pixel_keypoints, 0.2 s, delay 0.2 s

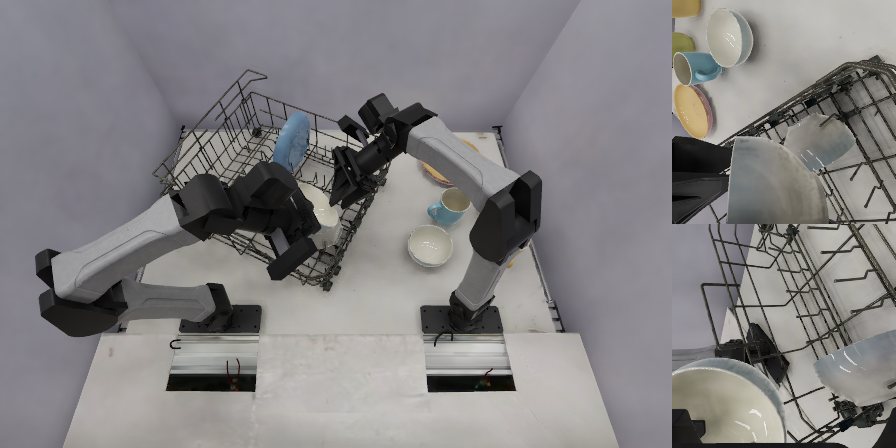R 9 -46 730, -75 50 43, 54 9 84, 45. L -77 -24 687, 52 16 84, -72 61 33, 57. Camera 855, 0 -49 -87

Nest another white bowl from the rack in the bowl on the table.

R541432510491472514505478506 L424464500454497498474468502
